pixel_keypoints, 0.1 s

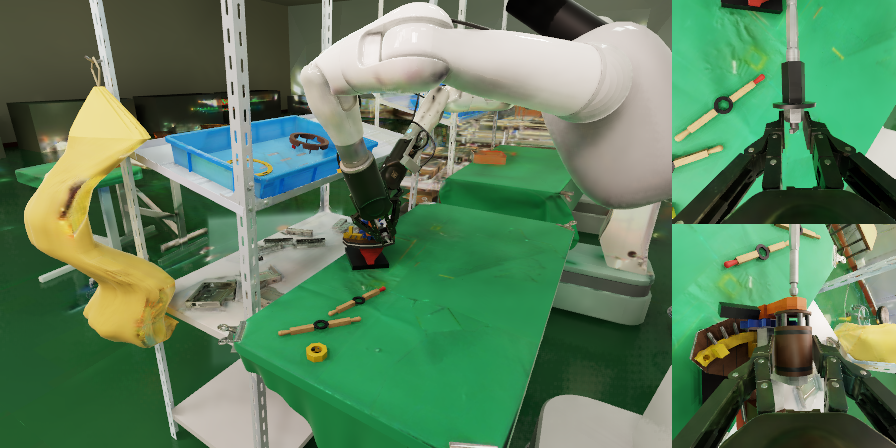R 101 -42 1156, -51 83 -25, -76 -56 -32, 39. L 122 37 959, 34 69 64, 91 -40 -5, 20. Camera 551, 0 -94 -35

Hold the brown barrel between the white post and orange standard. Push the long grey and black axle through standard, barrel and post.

R554431501540486499528473502 L537469500556520500545527499
